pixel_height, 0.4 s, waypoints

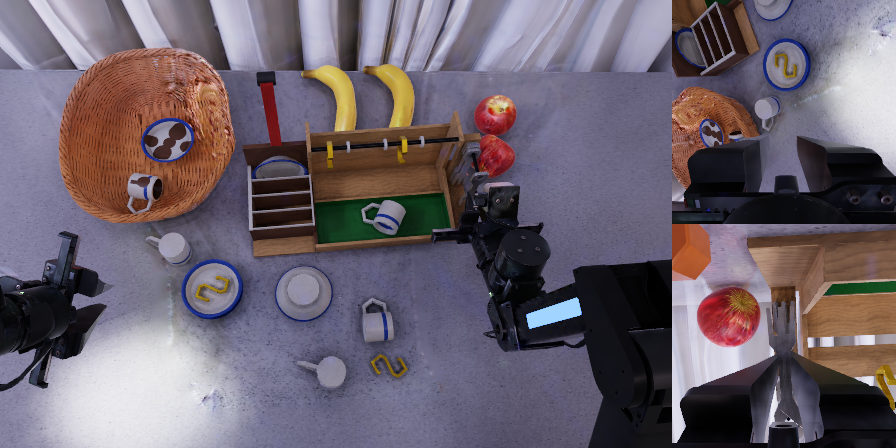R 237 727 365, -10 31 94, -100 -5 -9, 10. L -283 602 162, 20 89 42, -26 46 -85, 26. Camera 804, 1 92 40, 100 -1 0

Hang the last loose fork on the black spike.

R468185074499500500490 L102297202500500500499
